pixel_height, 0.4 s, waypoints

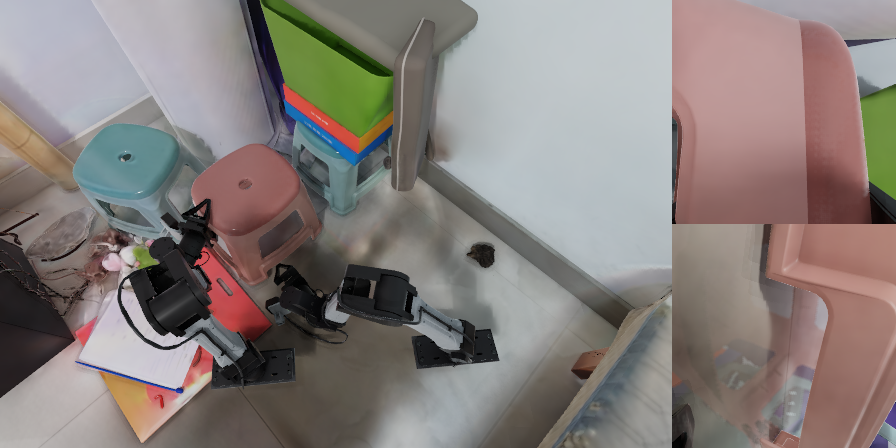R -161 1021 343, -50 50 71, -42 -86 30, 98. L -357 835 471, 26 5 96, 4 -100 4, 64. Camera 1089, -2 89 46, 100 2 0

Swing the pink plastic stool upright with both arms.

R286273097501508512499 L210210254500500500460
